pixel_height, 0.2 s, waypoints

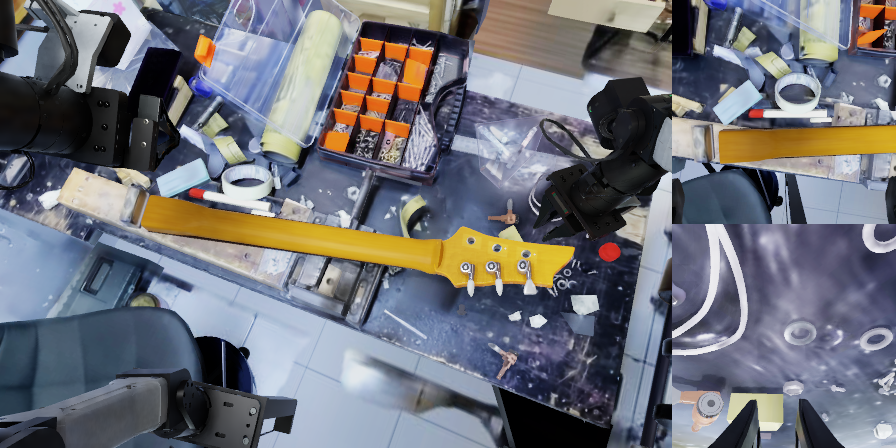R 246 686 238, -35 92 -15, 41 1 -91, 20. L -262 408 267, 11 89 43, 97 -1 -23, 98. Camera 721, -9 93 35, 100 10 0

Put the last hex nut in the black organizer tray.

R547233044497506506501 L127130314500500500501
